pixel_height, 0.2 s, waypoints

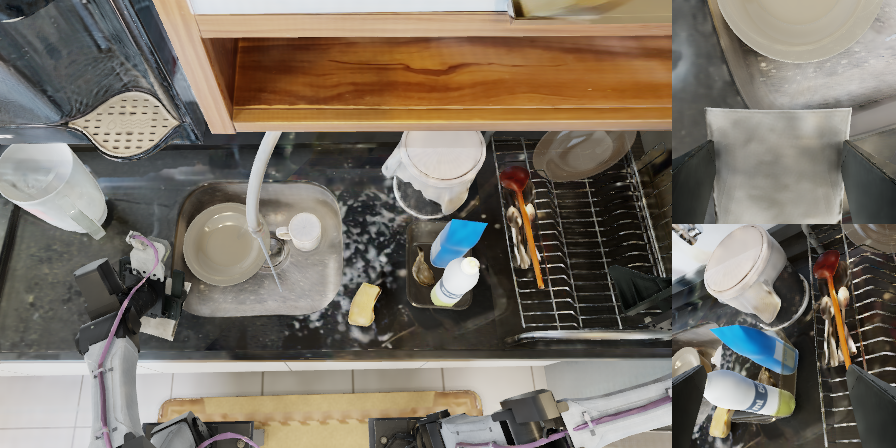R 459 748 209, -16 25 95, 85 53 1, 87. L -344 1007 253, 19 73 65, 96 -2 -27, 74. Camera 1291, 0 93 36, 100 0 0

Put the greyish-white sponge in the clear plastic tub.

R636275543500500500499 L180288303508507497459
